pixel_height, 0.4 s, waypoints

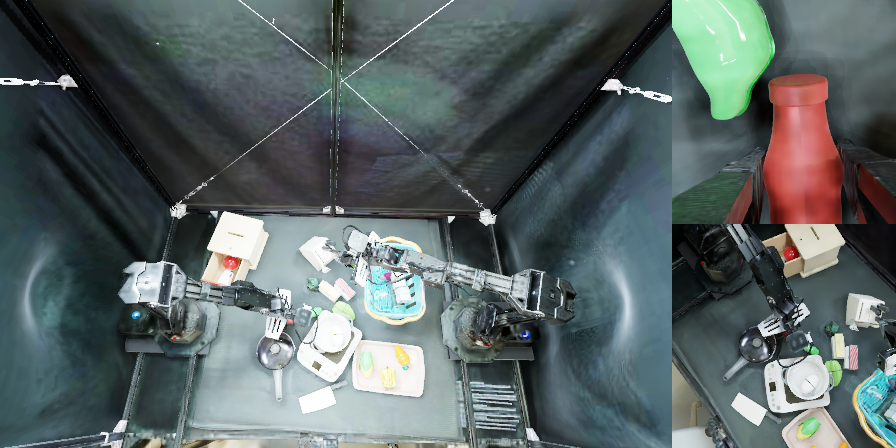R 29 966 369, -76 59 26, -33 -1 -94, 0. L -143 1216 247, 20 98 -4, -21 1 -98, 27. Camera 1229, 2 89 45, 100 -2 0

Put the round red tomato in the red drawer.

R340259263500500500501 L280315070500500501473
